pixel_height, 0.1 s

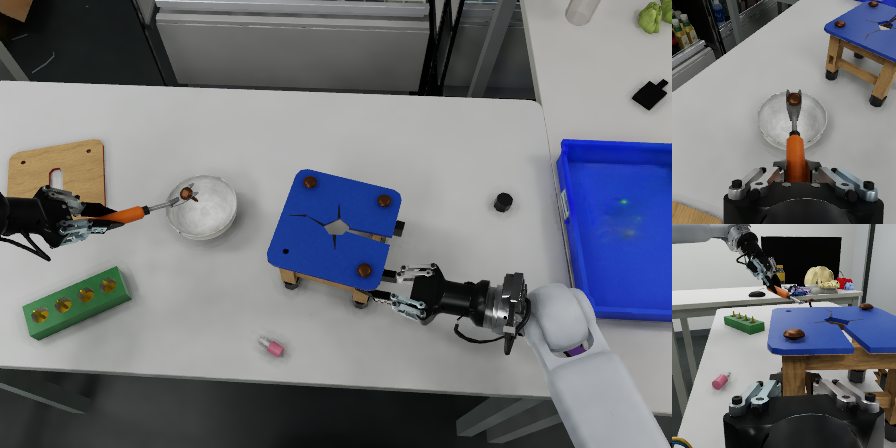R 44 809 309, -93 24 27, 27 0 96, 24. L -348 768 400, 58 74 35, 49 2 -87, 21. Camera 896, 0 89 45, 100 0 0

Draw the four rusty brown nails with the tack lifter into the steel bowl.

R364283086500500500476 L117219127498499499479
